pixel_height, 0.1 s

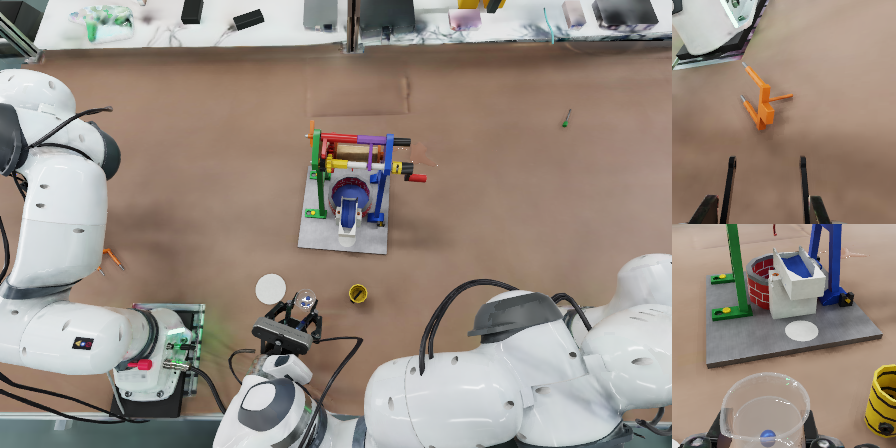R -96 834 87, 28 53 80, 94 0 -33, 44. L -782 838 367, 48 63 -61, -87 41 -26, 56. Camera 930, -3 94 33, 100 3 0

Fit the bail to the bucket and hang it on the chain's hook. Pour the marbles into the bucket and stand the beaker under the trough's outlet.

R323308091495528503460 L066197117510521484459
